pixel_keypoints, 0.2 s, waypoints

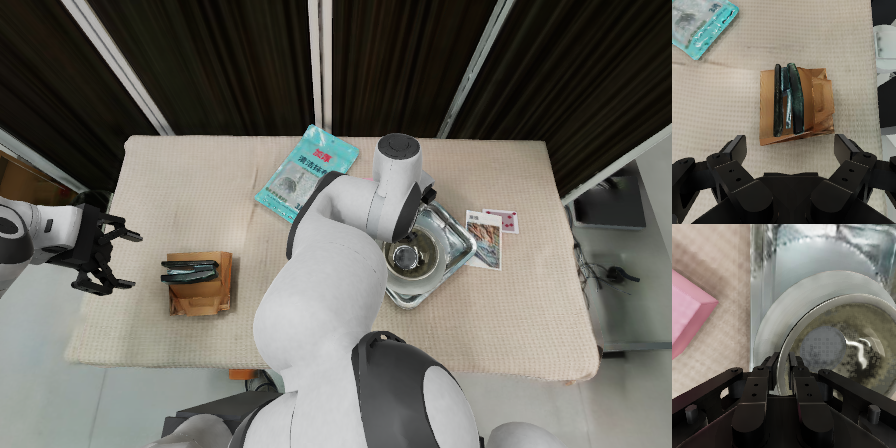R 136 28 879, 10 48 87, 66 63 -42, 10. L -399 73 713, 41 32 85, 4 93 -37, 85. Camera 877, 1 -37 -93

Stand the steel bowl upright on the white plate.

R562472506557506503563514508 L237531500295593502303520499
